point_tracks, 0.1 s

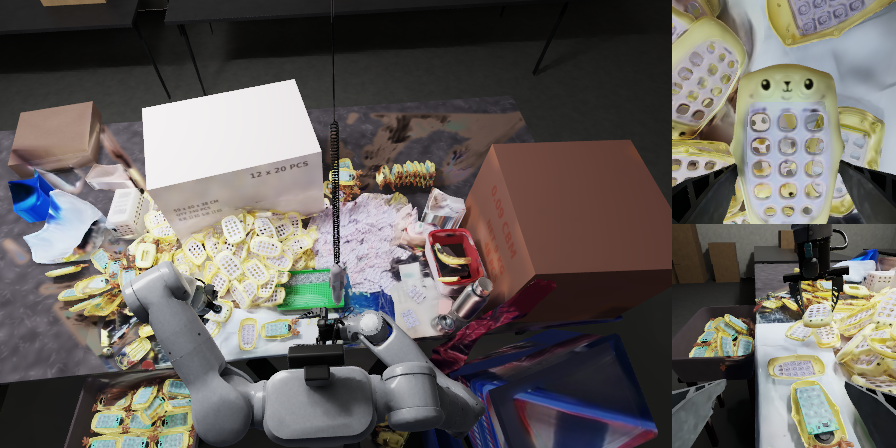R -120 341 1255, -94 12 32, 7 -85 53, 82. L -437 297 1376, 5 36 93, -27 90 -34, 65. Camera 1407, 0 -53 -85
0: (333.5, 330.0, 1.216)
1: (296.2, 347.4, 1.228)
2: (300.1, 315.7, 1.282)
10: (197.9, 303.3, 1.264)
11: (206.1, 321.2, 1.362)
12: (215.3, 297.5, 1.390)

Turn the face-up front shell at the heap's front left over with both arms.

0: (333.5, 330.0, 1.217)
1: (296.2, 347.6, 1.228)
2: (300.1, 315.6, 1.282)
10: (204.0, 304.9, 1.249)
11: (212.5, 323.0, 1.345)
12: (220.3, 300.8, 1.374)
